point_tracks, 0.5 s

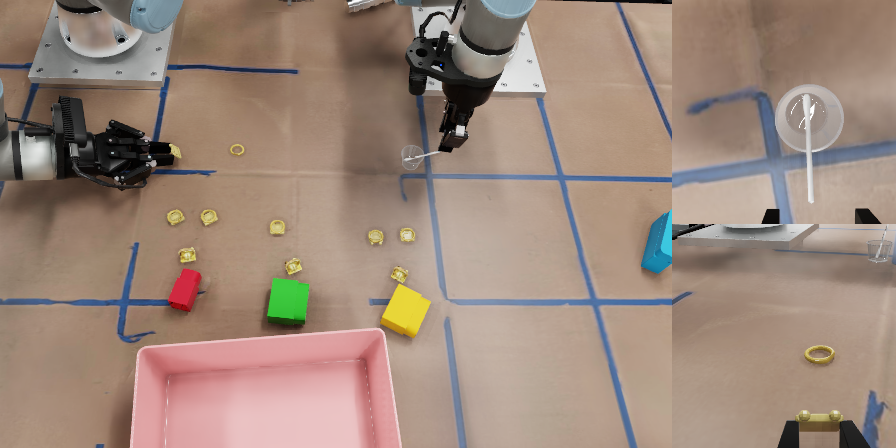R -292 -120 945, 87 -7 48, 32 84 -45, 20. L 185 -144 921, -8 49 87, 14 -86 50, 36. Camera 804, 6 -49 -87
0: (90.3, 154.9, 0.888)
1: (164.3, 145.0, 0.954)
2: (168.4, 163.3, 0.936)
10: (466.6, 87.2, 0.817)
11: (446.9, 125.2, 0.935)
12: (445.7, 151.1, 0.907)

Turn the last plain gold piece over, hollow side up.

0: (90.6, 157.5, 0.894)
1: (164.8, 147.5, 0.955)
2: (168.1, 162.4, 0.940)
10: (466.6, 87.3, 0.817)
11: (446.9, 125.2, 0.935)
12: (445.7, 151.1, 0.907)
